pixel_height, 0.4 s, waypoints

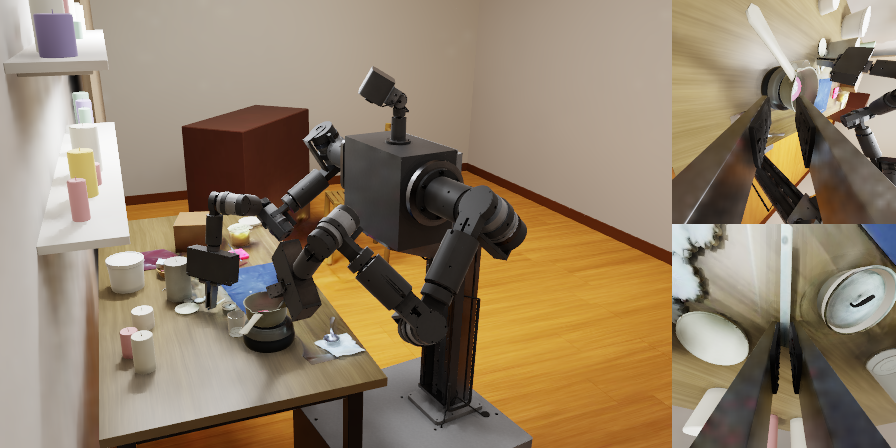R -364 829 1598, -8 99 -15, 88 0 -48, 6. L -126 654 1281, -33 72 62, -33 -70 63, 19. Base. Head -32 60. Camera 861, 0 34 94, 100 0 0

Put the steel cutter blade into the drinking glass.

R217288104452499525494 L282300206500500500501 B500500500 E501499
